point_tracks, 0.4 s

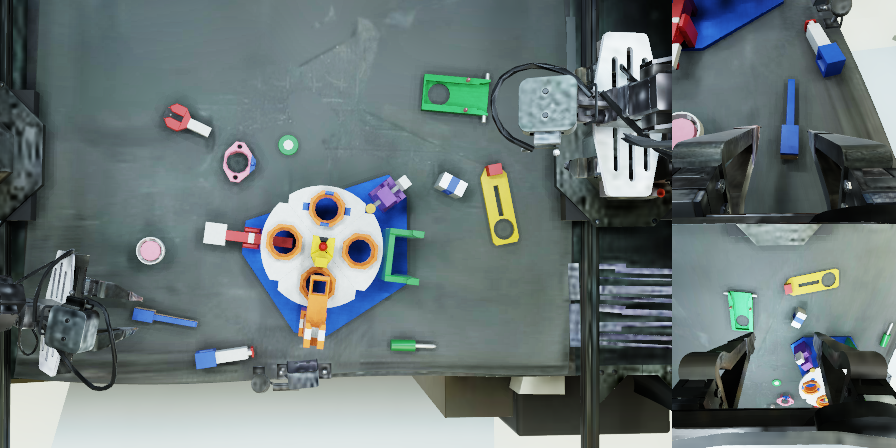R 258 -97 629, -15 3 99, -1 100 -3, 57. L -288 121 783, 67 14 73, -15 99 -5, 37. Camera 852, 6 -3 -100
0: (646.9, 111.1, 0.510)
1: (571.5, 100.5, 0.630)
2: (571.9, 170.6, 0.627)
10: (32.3, 310.4, 0.695)
11: (121.6, 333.5, 0.781)
12: (128.7, 292.3, 0.784)

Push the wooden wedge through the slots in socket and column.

0: (646.8, 111.1, 0.510)
1: (571.5, 100.2, 0.630)
2: (571.9, 170.8, 0.627)
10: (23.5, 309.2, 0.698)
11: (110.8, 333.4, 0.788)
12: (119.3, 292.3, 0.790)
